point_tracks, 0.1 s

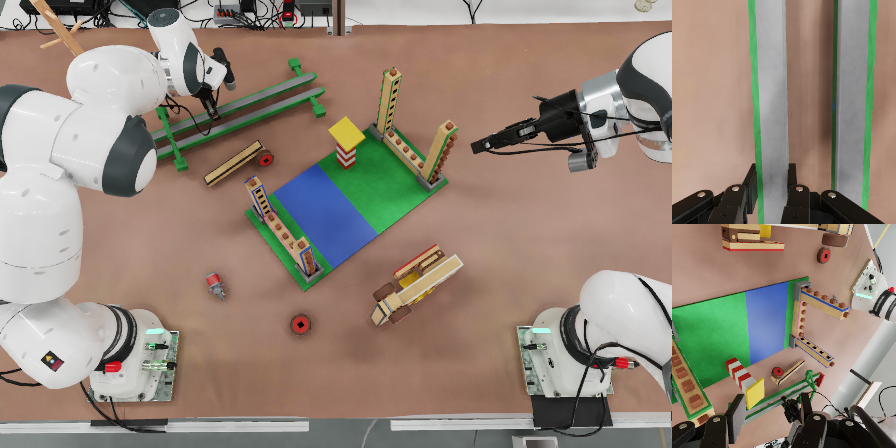R 281 -152 776, -76 22 61, -55 28 -78, 51. L -361 -330 1192, 2 34 94, 41 85 -32, 26. Camera 1036, -1 -35 -94
0: (548.7, 122.1, 0.702)
1: (486.2, 143.0, 0.804)
2: (476.3, 147.8, 0.748)
10: (200.7, 86.1, 1.079)
11: (216.9, 118.9, 1.185)
12: (212.0, 107.0, 1.200)

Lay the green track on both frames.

0: (548.8, 122.2, 0.702)
1: (486.2, 143.0, 0.804)
2: (476.3, 147.9, 0.748)
10: (199.8, 84.5, 1.074)
11: (214.3, 114.5, 1.183)
12: (212.2, 109.3, 1.190)
